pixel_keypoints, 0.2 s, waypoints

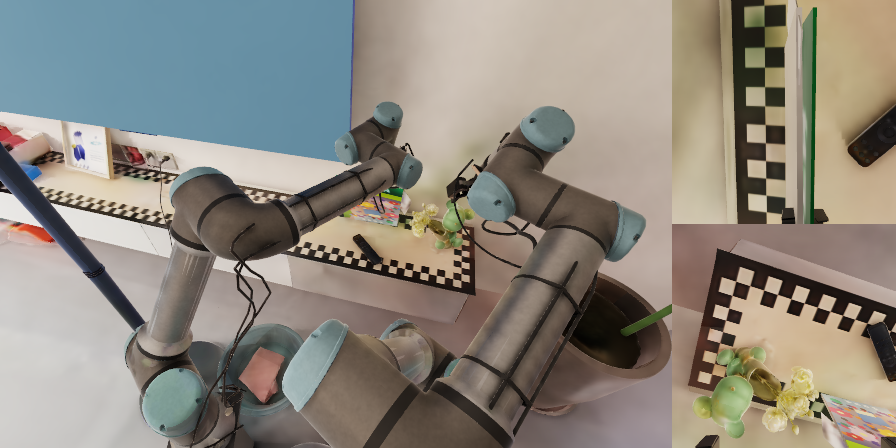R 329 -62 821, -2 28 96, -100 4 -3, 87. L 111 -127 1116, -8 49 87, -25 83 -50, 8. Camera 951, 0 -70 -72

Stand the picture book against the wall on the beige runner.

R656432500656461500611463500 L540410504532448506533441501
